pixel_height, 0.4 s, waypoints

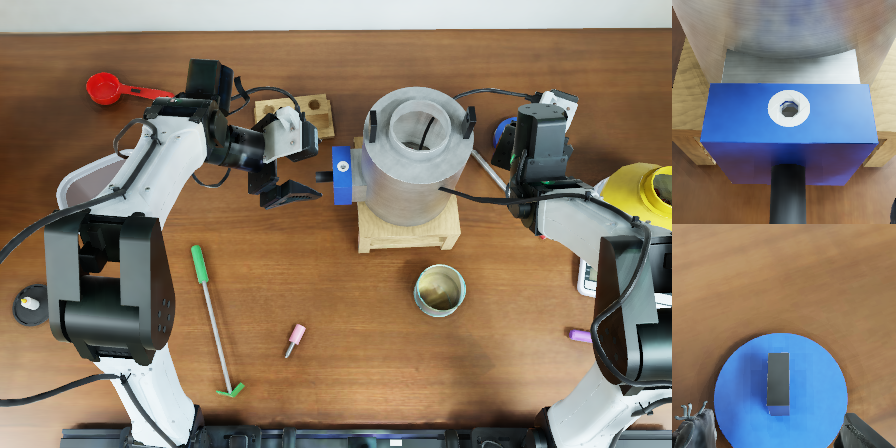R 304 805 447, 26 62 74, 94 2 -35, 37. L -44 752 367, 81 59 5, 6 1 -100, 88. Camera 898, -1 94 35, 100 1 0

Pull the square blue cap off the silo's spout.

R529136093500500500501 L324171137497501499501
